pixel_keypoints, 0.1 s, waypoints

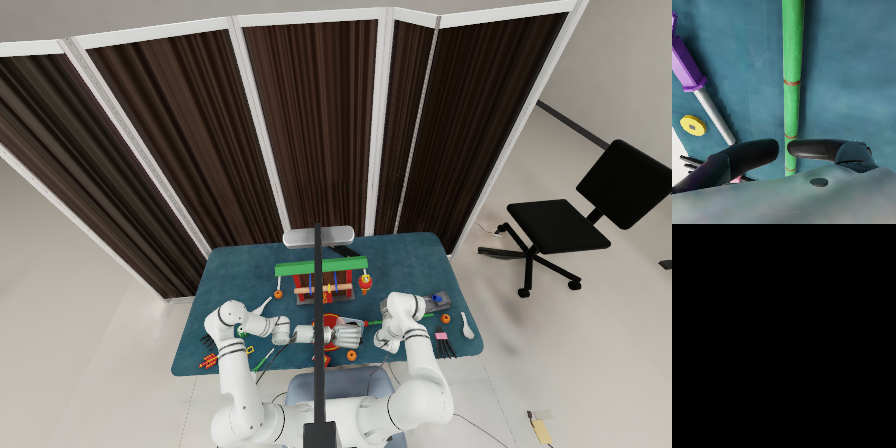R 273 427 1226, 40 73 56, -11 -57 82, 7, tips 3 107 102, -9 114 133, -14 82 80, -29 82 69, -48 84 66. L 51 448 1055, 4 39 92, 99 12 -10, 74, tips -2 81 127, 12 144 140, 14 82 76, 29 81 63, 47 85 58. Camera 1255, -4 -69 -73

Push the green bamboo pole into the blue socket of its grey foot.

R548616509561641501558631511t500500500i500500500 L512660502519665500506664495t500499500i500499500m500500500
